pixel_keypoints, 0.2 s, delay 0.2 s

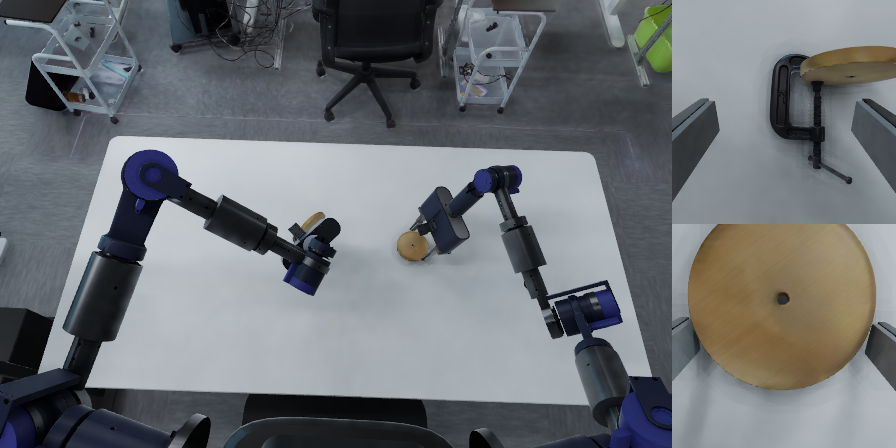R 244 53 1316, -34 50 80, -29 -86 41, 89. L -89 48 1222, -20 0 98, 74 -66 15, 71. Camera 1236, 1 -44 -90

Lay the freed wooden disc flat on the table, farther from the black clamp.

R607496503589542509580512496 L473530500479511499455541500
